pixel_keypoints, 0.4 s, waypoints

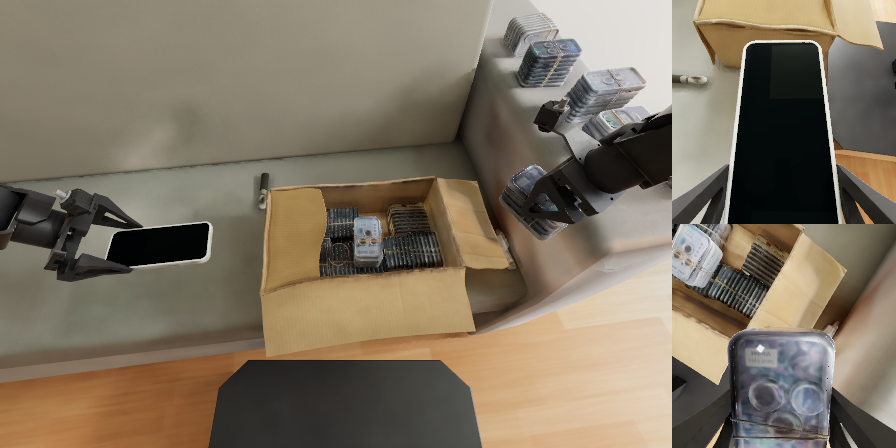R 304 -34 439, -16 31 94, 82 -49 31, 59. L -349 39 505, 67 32 67, 13 84 -53, 79. Base. Camera 644, 0 -51 -86

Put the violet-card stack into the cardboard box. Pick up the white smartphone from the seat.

R710417623641492590648465572 L283475430369538462372491421 B500500500
